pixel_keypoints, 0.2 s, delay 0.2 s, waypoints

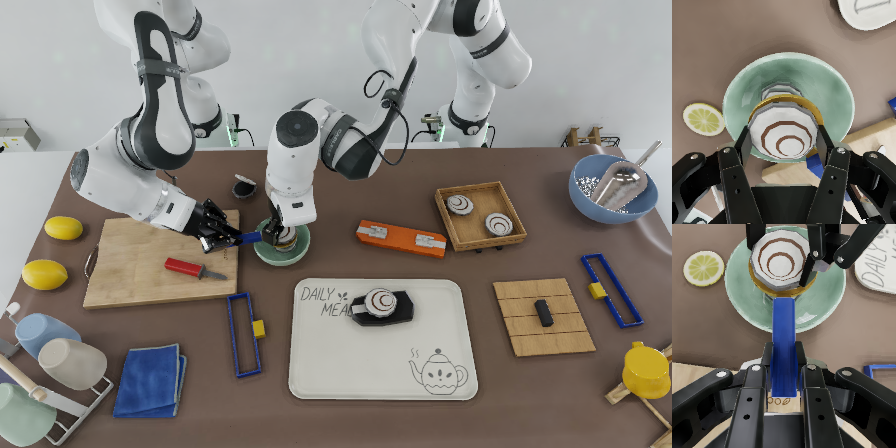R -225 30 961, 59 35 73, 23 79 -57, 20. L -127 15 985, -19 50 85, -44 73 -52, 64. Camera 891, 1 -58 -81

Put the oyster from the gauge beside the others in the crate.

R356492499401515494401526505 L464454472453509486462488465
